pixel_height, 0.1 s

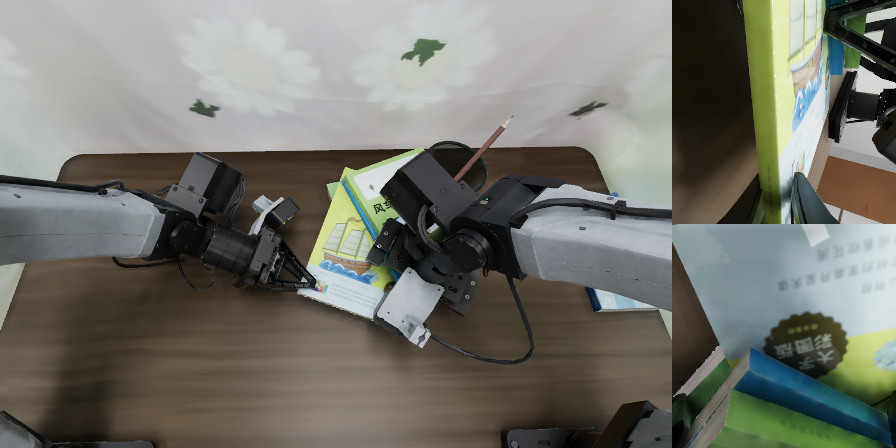R 112 526 187, -13 98 15, -87 -19 46, 98. L -41 518 172, 86 44 -24, 43 -90 -10, 14. Camera 566, 1 89 46, 100 -1 0

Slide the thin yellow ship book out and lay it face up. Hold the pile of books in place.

R413284025495499497500 L302289040501505496486
